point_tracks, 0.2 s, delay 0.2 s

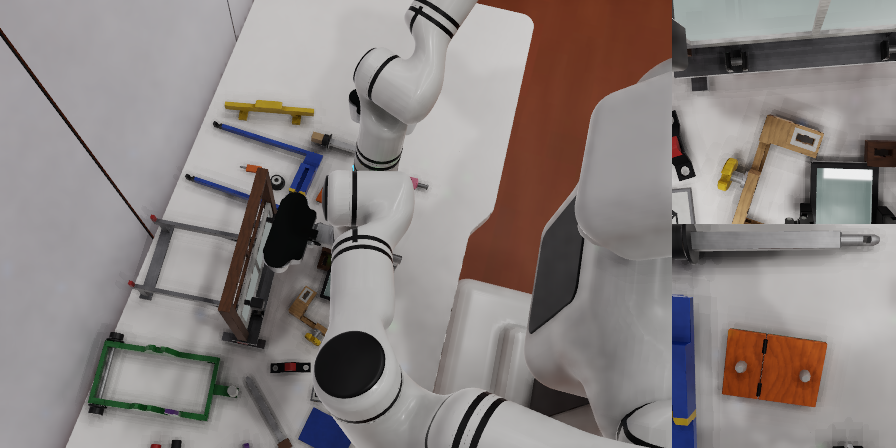R 40 23 992, -7 55 83, 96 27 -10, 6. L 25 94 967, 0 37 93, 29 -89 35, 53. Camera 949, 0 -37 -93
0: (371.0, 192.2, 0.892)
1: (354.3, 236.5, 0.993)
2: (370.4, 241.1, 0.991)
10: (355.3, 261.7, 0.855)
11: (359.7, 264.7, 0.979)
12: (345.9, 310.0, 0.954)

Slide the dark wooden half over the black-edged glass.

0: (371.6, 191.9, 0.893)
1: (356.6, 236.7, 0.994)
2: (369.2, 240.3, 0.992)
10: (356.2, 261.0, 0.856)
11: (356.9, 276.4, 0.973)
12: (350.7, 296.5, 0.961)
